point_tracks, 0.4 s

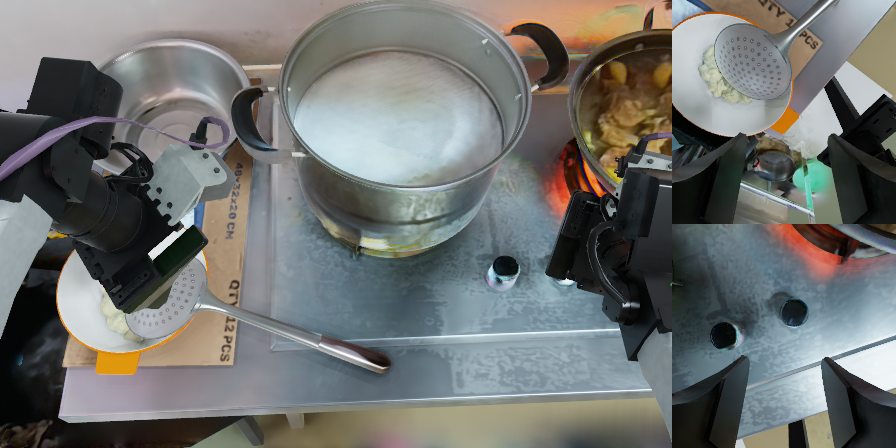R 306 43 725, 21 -24 95, 95 26 -14, 59. L -202 50 631, 26 31 92, 59 70 -40, 66. Camera 803, -1 -49 -87
0: (611.5, 293.8, 0.611)
1: (555.9, 250.6, 0.730)
2: (622.5, 268.4, 0.719)
10: (68.2, 239.5, 0.521)
11: (164.0, 302.5, 0.613)
12: (125.8, 242.6, 0.648)

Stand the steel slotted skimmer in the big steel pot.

0: (689.0, 292.6, 0.569)
1: (591.2, 264.4, 0.686)
2: (660.2, 261.0, 0.688)
10: (183.9, 252.3, 0.566)
11: (227.7, 329.9, 0.652)
12: (224.2, 267.5, 0.689)
